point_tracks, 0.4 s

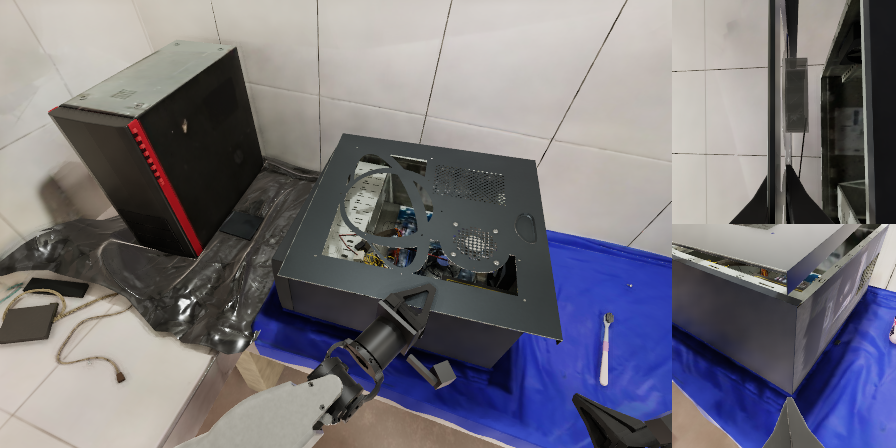R 350 256 473, -27 -43 86, 96 -21 20, 0. L 150 111 538, 73 -56 39, 3 60 80, 6. Base. Head 14 46. Camera 724, 0 -68 -73
0: (679.5, 500.2, 0.370)
1: (575.9, 406.0, 0.471)
2: (587.3, 401.6, 0.475)
10: (378.2, 344.6, 0.491)
11: (427.1, 296.1, 0.549)
12: (430.3, 289.1, 0.528)
base: (0.000, 0.000, 0.000)
head: (0.250, 0.811)

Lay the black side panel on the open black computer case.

0: (679.4, 500.2, 0.370)
1: (575.9, 406.0, 0.471)
2: (587.3, 401.5, 0.475)
10: (377.7, 348.8, 0.506)
11: (424.9, 301.4, 0.564)
12: (427.4, 296.1, 0.549)
base: (0.000, 0.000, 0.001)
